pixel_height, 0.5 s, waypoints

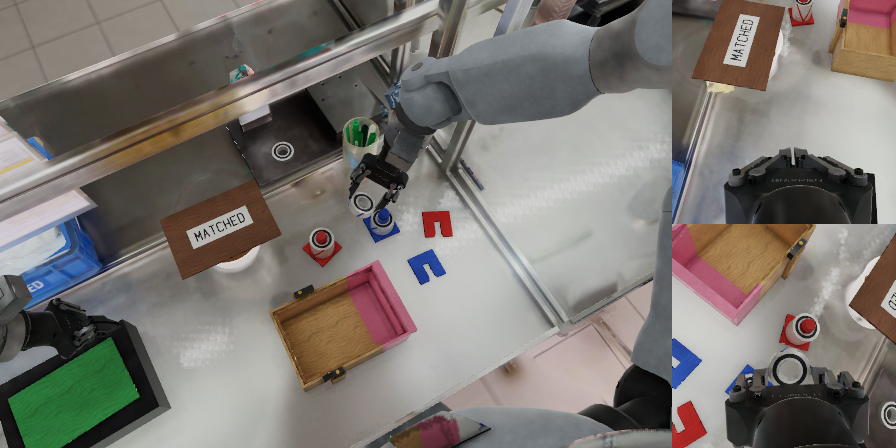R 54 850 420, -32 93 -15, -88 -23 41, 52. L -375 814 171, 37 90 23, 60 -5 -80, 5. Camera 988, 0 91 40, 100 0 0

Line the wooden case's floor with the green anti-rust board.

R377190112514523459488 L050353145491502551495
